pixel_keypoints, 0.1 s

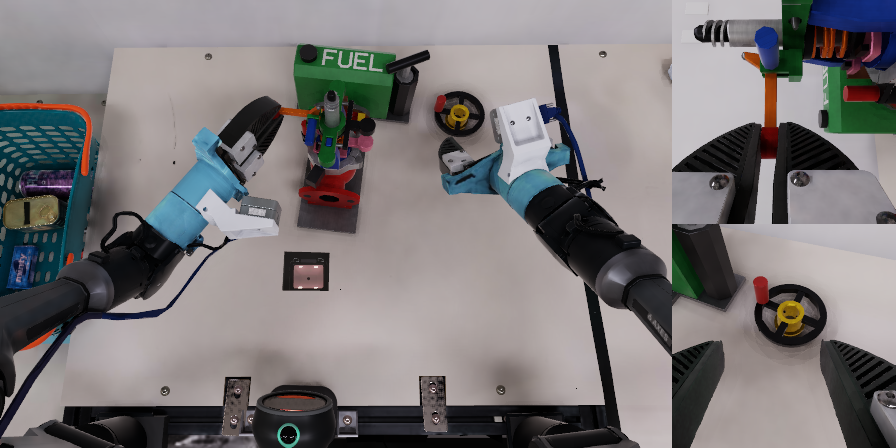R 205 -121 683, -19 -54 82, 96 -26 4, 64. L -83 -139 588, 60 -77 23, 0 28 96, 11. Camera 709, -1 -28 -96

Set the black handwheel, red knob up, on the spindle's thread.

R683416531613372523669348524 L372442500435341491434328509
